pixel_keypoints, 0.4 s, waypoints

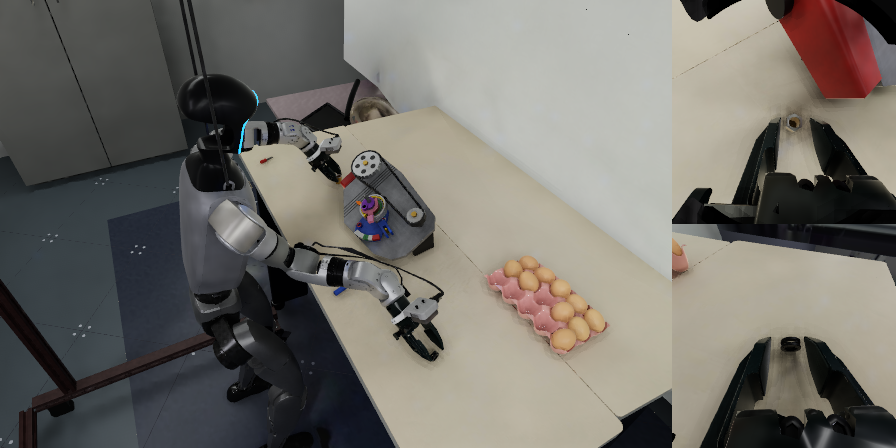R 203 263 960, 62 78 -14, -71 47 -52, 35. L 4 -146 1402, 67 65 35, -24 64 -73, 33. Camera 863, 0 -74 -67

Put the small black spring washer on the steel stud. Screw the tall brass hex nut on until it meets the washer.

R560624503604680505586706501 L474388502498439500503422505
